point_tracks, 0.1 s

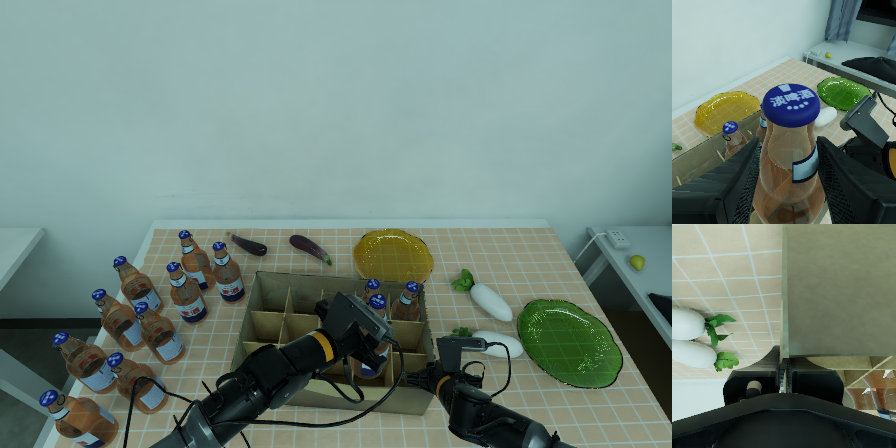R 208 306 767, 3 9 100, -100 -5 3, 4. L 68 164 628, 67 -15 72, 68 52 -52, 42. Camera 905, 1 -71 -71
0: (450.1, 388.0, 0.647)
1: (439.5, 368.1, 0.766)
2: (428.1, 367.5, 0.767)
10: (327.2, 345.0, 0.541)
11: (388.2, 330.3, 0.612)
12: (362.0, 306.7, 0.645)

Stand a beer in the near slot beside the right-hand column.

0: (450.0, 387.9, 0.647)
1: (438.4, 368.0, 0.767)
2: (429.0, 367.4, 0.767)
10: (333.3, 344.9, 0.538)
11: (386.6, 321.0, 0.616)
12: (378.2, 313.2, 0.627)
